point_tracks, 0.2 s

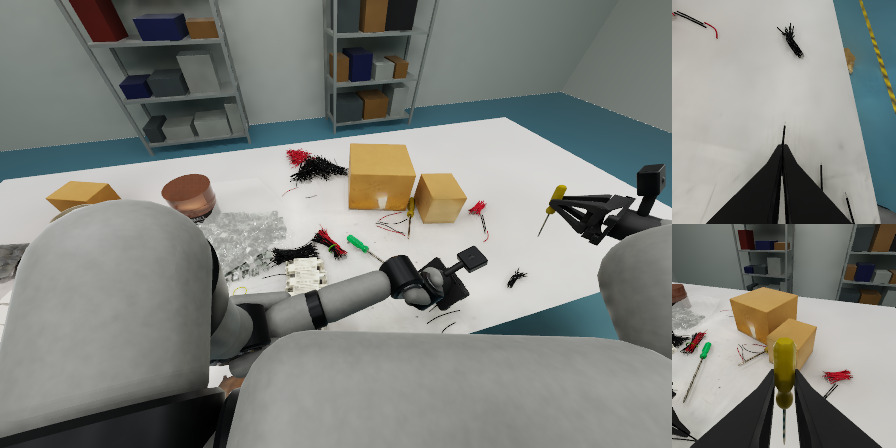R 472 -45 502, -56 -47 68, 82 -40 40, 17. L 297 154 584, 75 26 61, 30 69 -65, 2. Base. Camera 573, 1 -69 -73
0: (640.2, 230.1, 0.421)
1: (555.0, 205.8, 0.495)
2: (562.7, 199.4, 0.510)
10: (432.1, 281.4, 0.511)
11: (459.2, 290.5, 0.577)
12: (453.7, 282.9, 0.591)
base: (0.000, 0.000, 0.000)

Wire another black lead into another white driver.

0: (639.9, 230.0, 0.421)
1: (556.6, 204.2, 0.499)
2: (560.8, 200.8, 0.507)
10: (432.6, 281.3, 0.509)
11: (459.8, 290.2, 0.576)
12: (454.7, 283.1, 0.589)
